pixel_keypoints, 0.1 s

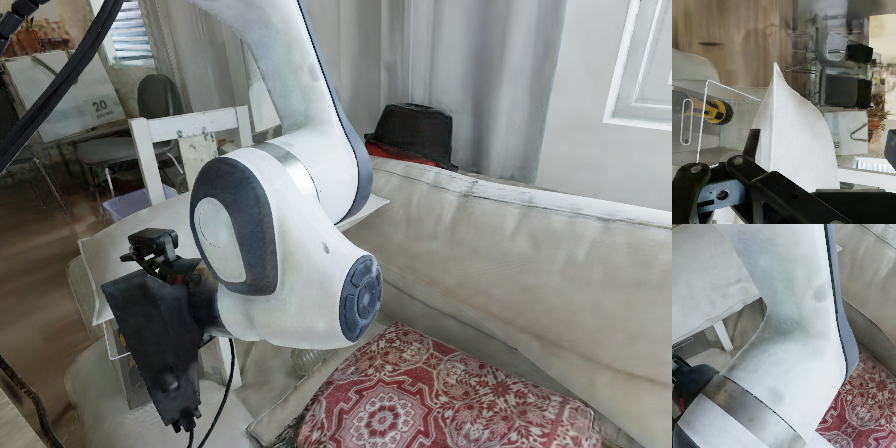R -253 85 517, -80 8 60, -27 -93 -23, 88. Camera 692, -7 -89 -45

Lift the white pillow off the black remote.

R362649467332684493298576486
